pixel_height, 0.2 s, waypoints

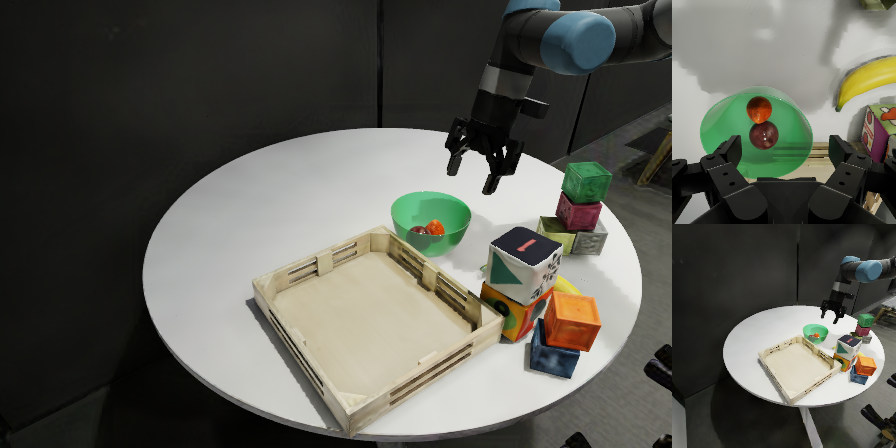R 224 404 701, -25 95 -16, 54 0 -84, 78. Camera 555, -3 57 82, 100 5 0

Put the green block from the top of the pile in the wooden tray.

R520167167504523485501
